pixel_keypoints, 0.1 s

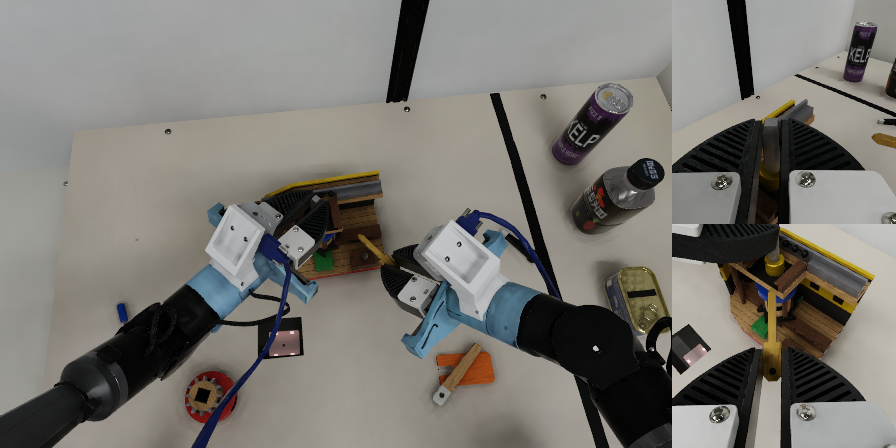R 76 53 578, -58 -21 78, 65 -70 29, 12. L -30 -23 601, 63 -61 48, 76 60 -25, 12. Camera 710, 0 -39 -92

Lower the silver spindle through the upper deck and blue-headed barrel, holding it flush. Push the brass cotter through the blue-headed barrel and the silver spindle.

R640613500556573503566554497 L412563503484480508473468503
